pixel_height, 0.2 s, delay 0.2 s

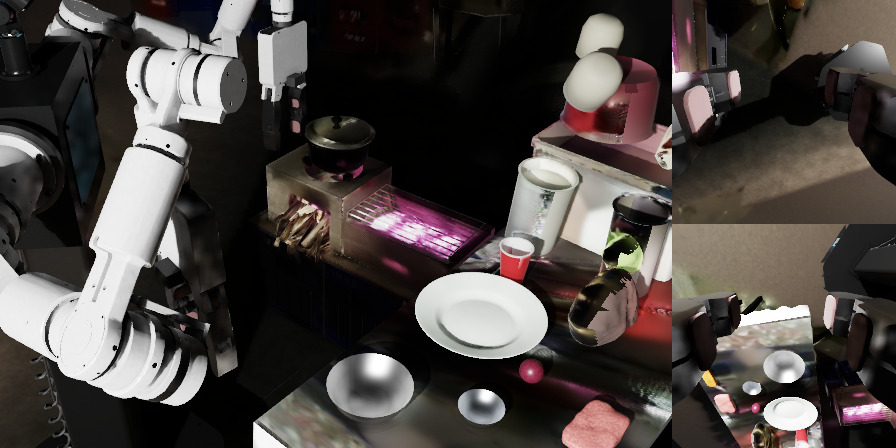R -201 824 878, 5 100 1, -57 2 82, 101. L -127 920 1727, -1 100 -10, -52 -9 -85, 102. Base. Camera 1579, 0 56 83, 100 0 0

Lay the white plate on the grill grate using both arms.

R253335725507529487489 L307152643488481494489 B500500501
